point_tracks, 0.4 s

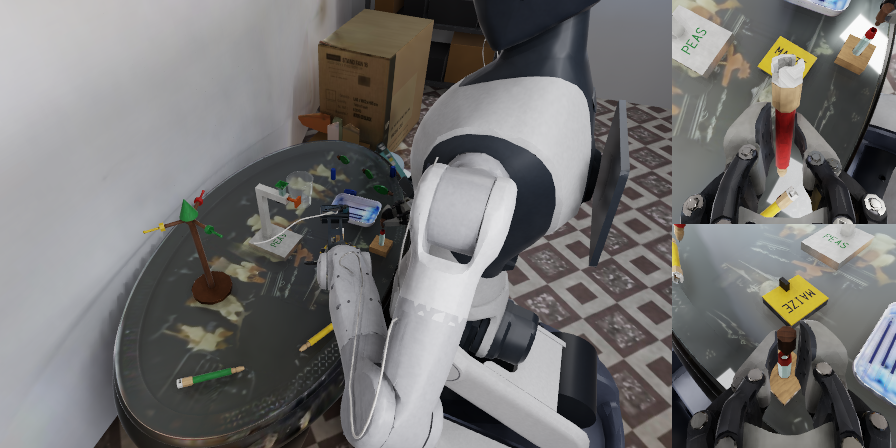R 143 -7 1233, -91 41 -1, -31 -67 68, 14. L 9 61 1075, -3 -14 99, 100 -3 3, 16. Camera 958, 0 -72 -69
0: (422.1, 204.5, 1.234)
1: (387.0, 225.3, 1.222)
2: (382.6, 217.7, 1.245)
10: (341.7, 258.4, 0.956)
11: (346.4, 247.9, 1.075)
12: (332.5, 248.3, 1.074)

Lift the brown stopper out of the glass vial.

0: (413.4, 191.5, 1.204)
1: (380.5, 218.1, 1.221)
2: (377.6, 213.3, 1.233)
10: (341.7, 258.2, 0.956)
11: (343.4, 247.9, 1.075)
12: (335.5, 248.2, 1.074)
